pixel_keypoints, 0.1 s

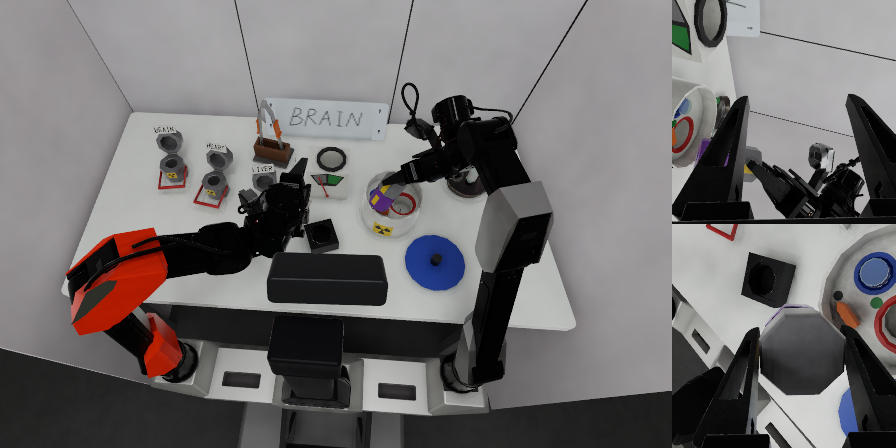R 133 -93 826, -66 19 72, 69 -21 69, 48. L -59 -93 758, 22 -71 67, -5 -69 -72, 62. Camera 899, 2 -47 -88

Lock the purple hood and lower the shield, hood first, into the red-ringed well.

R610406524564437549570430510 L452492501468405499472455504
